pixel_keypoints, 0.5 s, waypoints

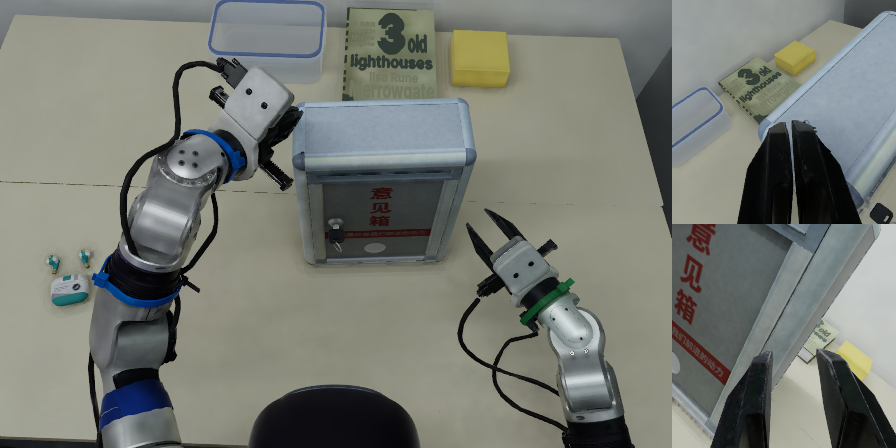R 182 -1 770, -50 -71 49, 75 -64 -16, 22. L -47 -123 691, 56 -47 69, 72 68 -12, 0. Camera 870, 0 -48 -88

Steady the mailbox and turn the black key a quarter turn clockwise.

R658641503592541511614508495 L439386525507354535495336536
